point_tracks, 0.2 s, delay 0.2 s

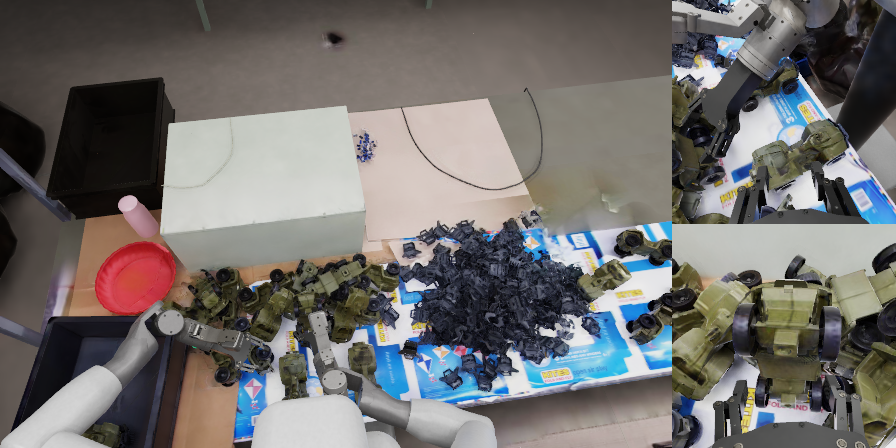R -72 291 1237, -28 -41 87, 95 -25 19, 72. L -192 348 1110, 81 45 39, -24 85 -47, 42. Camera 1352, -1 -49 -87
0: (321.5, 352.8, 1.133)
1: (295.5, 329.6, 1.228)
2: (326.1, 320.3, 1.246)
10: (219.6, 342.8, 1.063)
11: (257.9, 370.5, 1.095)
12: (265.6, 346.7, 1.124)

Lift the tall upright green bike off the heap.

0: (319.0, 344.7, 1.162)
1: (294.0, 322.7, 1.258)
2: (324.1, 313.7, 1.275)
10: (219.6, 342.9, 1.063)
11: (257.8, 371.0, 1.095)
12: (265.7, 346.4, 1.125)
